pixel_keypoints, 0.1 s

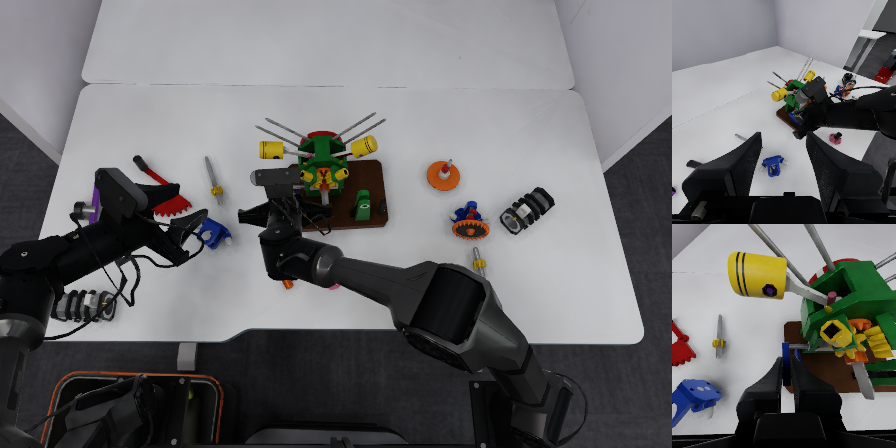R -94 -48 840, -7 -40 92, 100 -7 5, 10. L -229 -31 674, 58 -41 71, 75 62 -25, 57. Camera 849, 2 -39 -92

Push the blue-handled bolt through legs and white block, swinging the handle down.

R452499501450463501460463501 L278520500369494499334446501
